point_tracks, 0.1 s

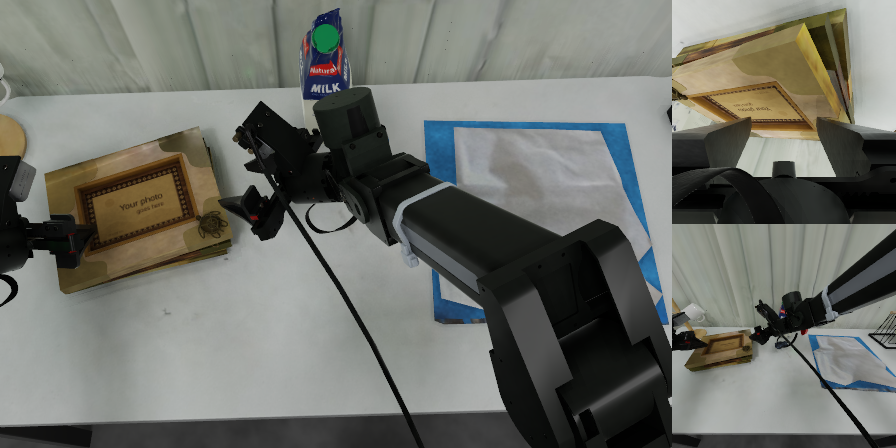R -118 -48 671, -86 2 51, -35 70 -62, 67. L -334 9 674, 30 -18 94, -95 -2 30, 63. Camera 702, -2 -44 -90
0: (322.9, 179.2, 0.610)
1: (256.8, 163.3, 0.698)
2: (224.3, 209.4, 0.644)
10: (-19.3, 253.5, 0.561)
11: (42.9, 230.0, 0.686)
12: (96.0, 231.7, 0.661)

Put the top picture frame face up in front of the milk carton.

0: (317.3, 181.1, 0.623)
1: (251.1, 170.4, 0.711)
2: (221.5, 214.7, 0.655)
10: (-26.5, 255.1, 0.557)
11: (37.2, 231.1, 0.682)
12: (90.3, 231.0, 0.657)
